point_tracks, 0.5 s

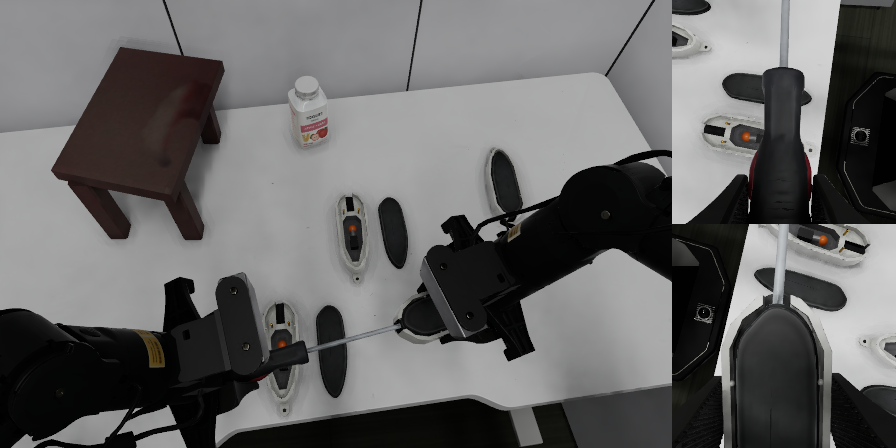R 113 93 529, -42 50 76, -35 -86 37, 49. L -95 143 491, 41 25 88, 27 89 -38, 32. Camera 693, 0 -52 -86
0: (520.7, 261.6, 0.438)
1: (455.6, 341.8, 0.516)
2: (427.7, 281.6, 0.542)
10: (151.3, 369.0, 0.386)
11: (246.0, 394.7, 0.481)
12: (235.6, 342.5, 0.501)

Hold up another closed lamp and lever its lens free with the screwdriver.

0: (517.4, 263.3, 0.437)
1: (450.4, 338.3, 0.517)
2: (427.6, 290.1, 0.538)
10: (170.0, 364.7, 0.388)
11: (259.0, 382.8, 0.487)
12: (251.1, 345.0, 0.501)
